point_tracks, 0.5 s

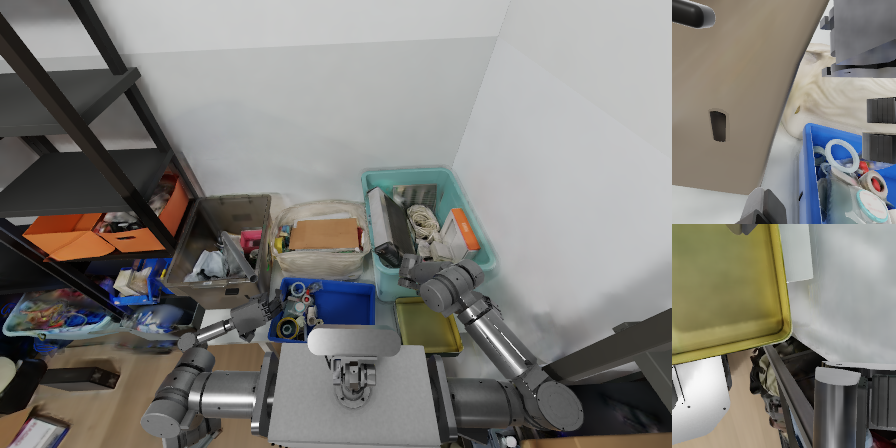R 479 334 1006, 4 64 77, -73 -50 46, 124, tips -60 -28 152, -103 -169 146, -79 -190 142, -6 -90 64. L -295 333 1119, -14 1 99, 71 -69 11, 82, tips -59 67 139, -75 158 130, -54 186 130, -11 105 32. Camera 1214, -3 -66 -75
0: (478.3, 301.0, 0.914)
1: (485.8, 328.3, 0.973)
2: (448.5, 302.6, 1.039)
3: (-0.060, -0.028, 0.152)
4: (-0.103, -0.169, 0.146)
5: (-0.079, -0.190, 0.142)
6: (-0.006, -0.090, 0.064)
10: (259.9, 315.0, 1.000)
11: (273.0, 296.6, 1.124)
12: (254.4, 314.8, 1.113)
13: (-0.059, 0.067, 0.139)
14: (-0.075, 0.158, 0.130)
15: (-0.054, 0.186, 0.130)
16: (-0.011, 0.105, 0.032)

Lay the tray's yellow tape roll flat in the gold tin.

10: (267.0, 312.4, 1.006)
11: (277.1, 298.4, 1.132)
12: (262.8, 316.0, 1.115)
13: (-0.058, 0.073, 0.136)
14: (-0.071, 0.150, 0.129)
15: (-0.050, 0.178, 0.130)
